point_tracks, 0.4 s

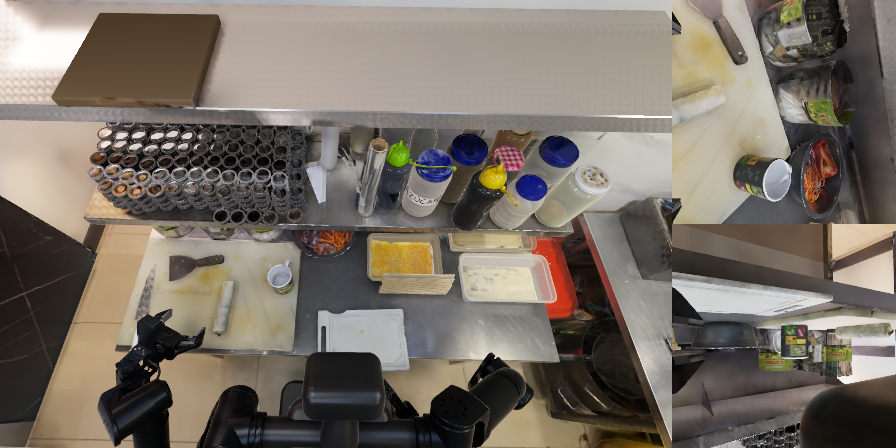R 147 499 1031, -62 -70 37, -1 -46 -89, 21. L -414 269 955, 34 -41 85, 90 40 -17, 107. Camera 1210, 0 -45 -89
0: (410.5, 420.8, 0.987)
1: (382.7, 385.6, 1.049)
2: (384.3, 385.2, 1.013)
10: (158.5, 348.4, 0.854)
11: (210.0, 327.8, 0.945)
12: (173.3, 308.2, 0.966)

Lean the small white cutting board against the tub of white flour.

0: (395.5, 417.0, 1.044)
1: (369.6, 383.9, 1.116)
2: (371.3, 383.3, 1.059)
